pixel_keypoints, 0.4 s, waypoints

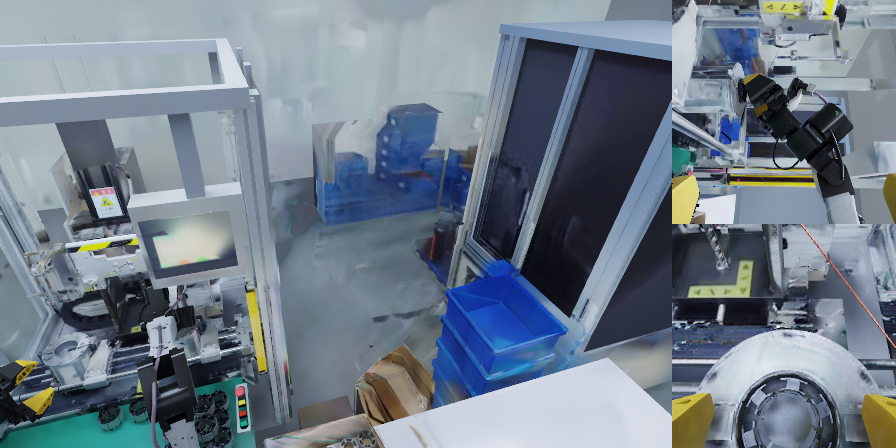R -514 300 1213, -22 20 95, 96 -15 25, 77. L -724 380 933, 44 -46 77, -1 -86 -51, 94. Camera 1104, 0 -85 -53

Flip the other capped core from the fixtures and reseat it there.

R333649505323652503358642505 L151794500197709502215752498
